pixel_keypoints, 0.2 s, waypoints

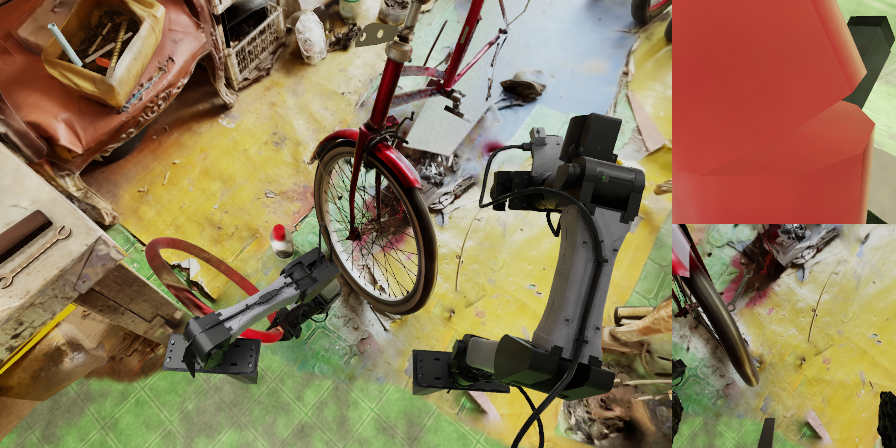R 341 -56 734, 2 -4 100, 100 3 -2, 94. L -210 353 1242, -79 59 15, 61 79 11, 32. Camera 1424, 1 -45 -89

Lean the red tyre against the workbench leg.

R716450500 L460643498432679490428672493
